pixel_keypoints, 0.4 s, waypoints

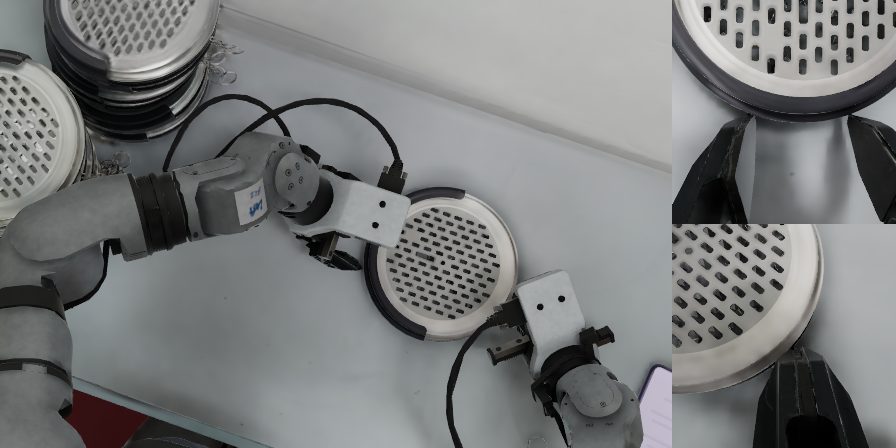R 180 74 974, -24 -51 83, 93 -36 5, 0. L 27 13 983, 50 34 80, -32 93 -19, 51. Camera 991, 0 -17 -98

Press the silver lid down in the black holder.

R719724500654612498673601499 L473462494527574494549480493
